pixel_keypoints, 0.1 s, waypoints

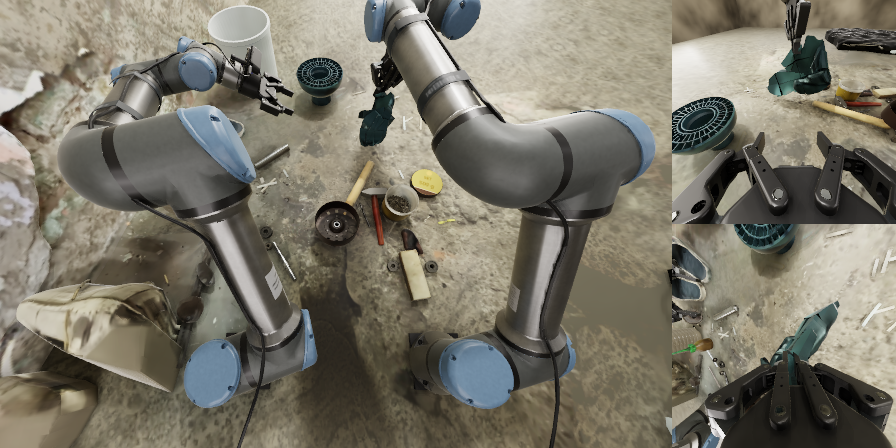R 133 -407 766, -31 48 82, 88 -18 44, 10. L -145 -398 810, 83 17 53, 7 91 -40, 79. Camera 769, 0 -40 -92

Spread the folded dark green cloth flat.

R554246499539307512544305504 L428304518464341520463313514
